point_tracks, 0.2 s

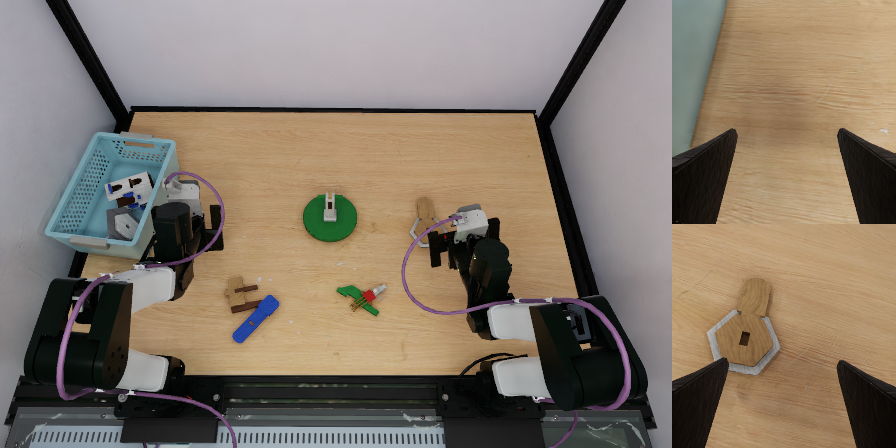R 259 21 1003, -10 -70 71, 97 -23 -8, 89. L -312 10 1027, -10 -48 87, 99 -2 11, 82. Camera 963, 1 -50 -87
0: (472.8, 276.7, 0.918)
1: (430.7, 239.3, 1.008)
2: (480.5, 228.0, 0.999)
10: (185.8, 257.7, 0.922)
11: (219.1, 228.0, 1.033)
12: (171.7, 229.0, 1.022)

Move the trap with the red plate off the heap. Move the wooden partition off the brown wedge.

0: (470.4, 277.8, 0.908)
1: (423.9, 252.2, 1.007)
2: (466.2, 229.7, 0.997)
10: (192.9, 254.0, 0.911)
11: (225.2, 234.0, 1.030)
12: (180.5, 237.0, 1.021)
